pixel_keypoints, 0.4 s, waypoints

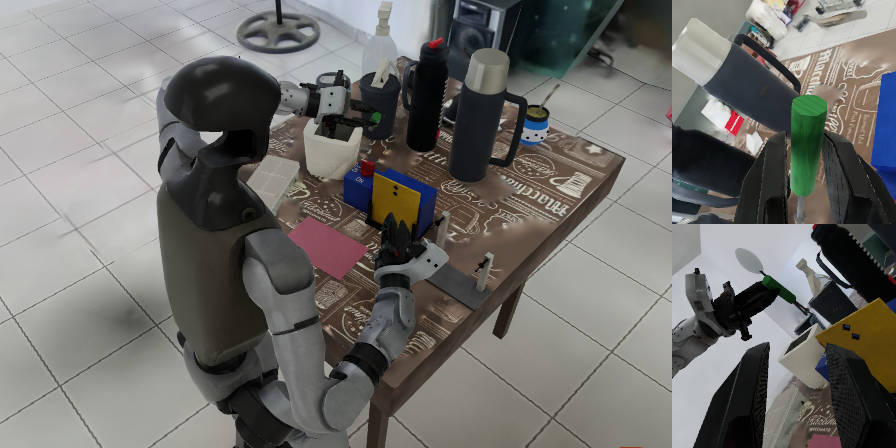R 102 -3 970, 8 -86 51, 65 43 62, 27. L 70 -203 1094, 96 16 23, -16 99 -3, 16. Camera 864, 0 -70 -71

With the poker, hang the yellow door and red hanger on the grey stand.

R561574516557468508573489514 L476359498539372482540356477
